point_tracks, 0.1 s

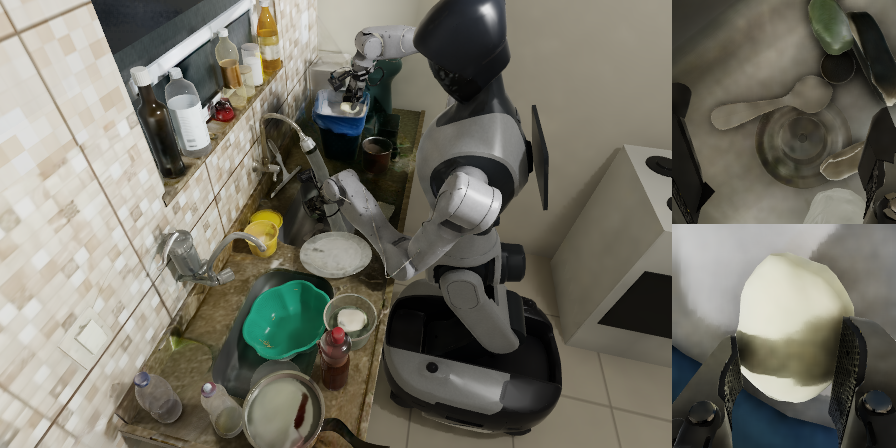R 60 -482 1588, -24 74 62, -38 -66 65, 44. L -78 -71 1463, -40 21 89, 78 -44 45, 72. Camera 1129, 1 -71 -71
0: (358.9, 76.9, 1.514)
1: (353.9, 109.4, 1.568)
2: (347.6, 102.1, 1.609)
10: (327.3, 196.1, 1.356)
11: (325.0, 200.0, 1.484)
12: (305.4, 210.2, 1.443)

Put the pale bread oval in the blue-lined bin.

0: (359.7, 79.7, 1.525)
1: (354.4, 111.6, 1.581)
2: (349.0, 104.6, 1.621)
10: (329.7, 193.4, 1.388)
11: (328.2, 198.3, 1.516)
12: (309.0, 208.1, 1.476)
